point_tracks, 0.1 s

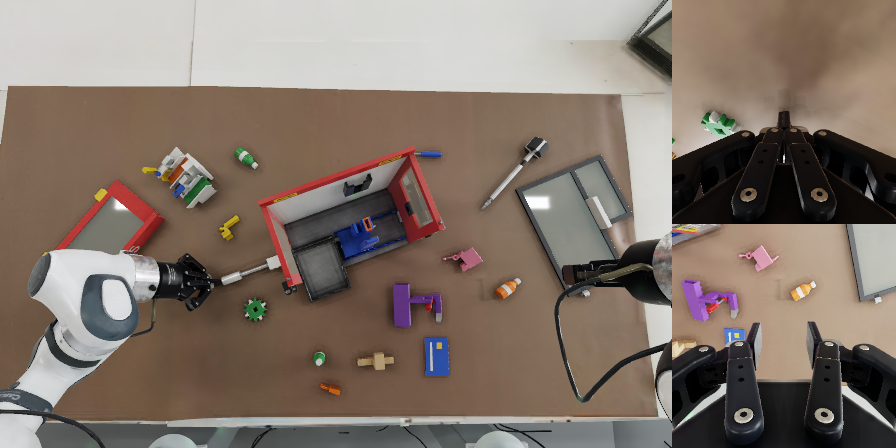R 369 74 552, -2 15 99, 100 -5 3, 40. L -277 136 853, 52 17 84, -33 -86 38, 0. Camera 890, 2 -14 -99
0: (652.2, 271.9, 0.434)
1: (563.0, 274.4, 0.551)
2: (602.2, 272.1, 0.553)
10: (169.5, 280.8, 0.752)
11: (215.1, 278.9, 0.856)
12: (216.9, 286.9, 0.849)

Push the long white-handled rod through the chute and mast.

0: (652.2, 271.8, 0.434)
1: (563.0, 274.3, 0.551)
2: (602.1, 272.0, 0.553)
10: (173.6, 279.5, 0.752)
11: (218.7, 277.9, 0.857)
12: (220.5, 285.9, 0.849)
